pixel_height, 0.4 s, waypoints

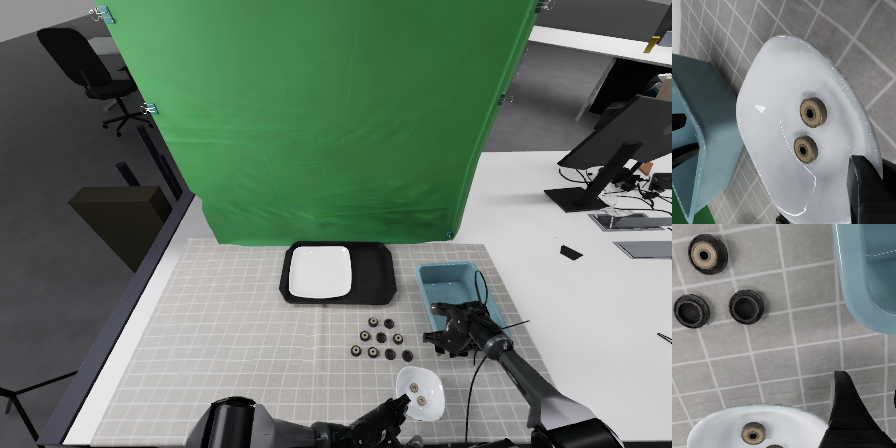R 290 801 279, 2 100 0, 99 -2 -17, 29. L 156 841 155, 63 67 40, -55 75 -38, 3. Camera 923, -1 72 69, 100 2 0

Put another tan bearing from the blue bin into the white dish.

R455330126502499501499 L402408082500500500497
